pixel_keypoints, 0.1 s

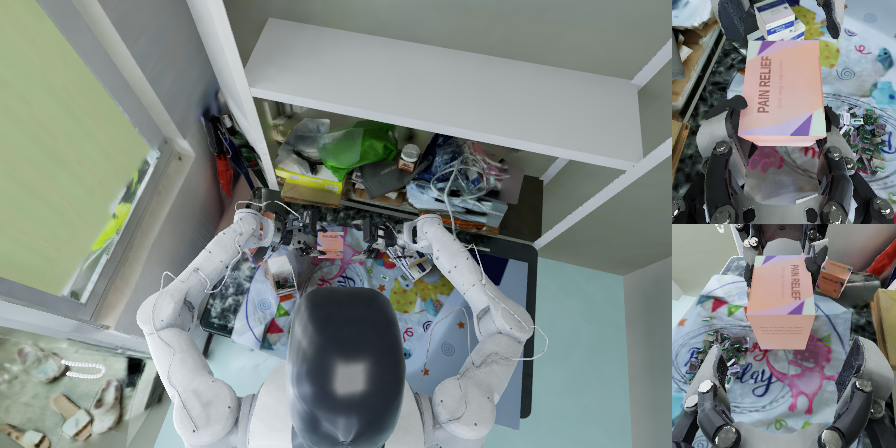R 47 58 1177, -94 12 33, 3 -91 41, 106. L -41 61 1182, 89 19 42, 0 91 -41, 57. Camera 1343, -1 -41 -91

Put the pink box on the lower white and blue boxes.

R550519504514554504512502501 L452519500487537507487520493
